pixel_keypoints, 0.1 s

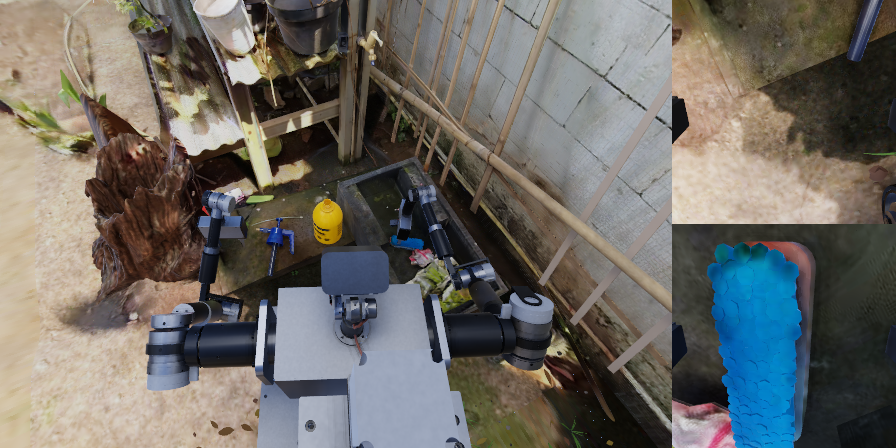R 285 43 1587, -1 52 86, 16 -84 51, 82. L -398 77 1355, 0 53 85, 100 0 0, 82. Camera 1450, 0 -53 -85

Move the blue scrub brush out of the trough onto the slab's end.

R566505527562540524563512524 L388506500410530500383530500
